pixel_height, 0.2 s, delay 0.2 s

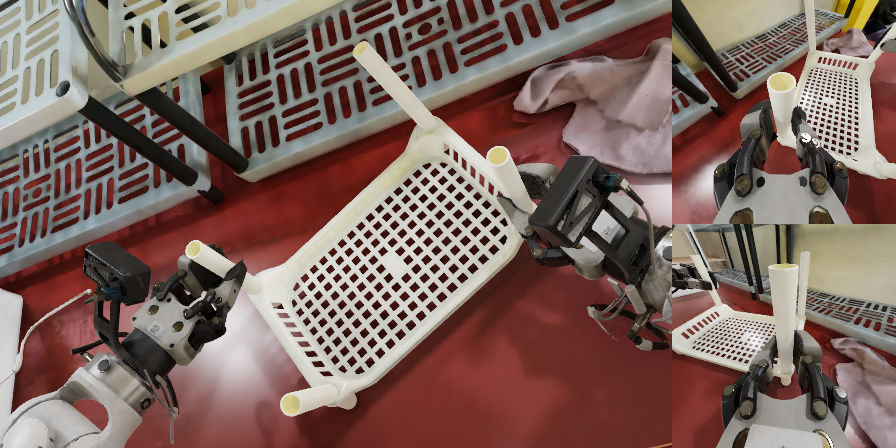R -103 642 306, -79 1 62, 62 0 79, 21. L -411 627 270, 52 30 80, 84 0 -55, 20. Camera 748, -38 84 40, 91 41 0

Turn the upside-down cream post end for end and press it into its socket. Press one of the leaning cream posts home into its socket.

R514197095499500499479 L228266121500500500480
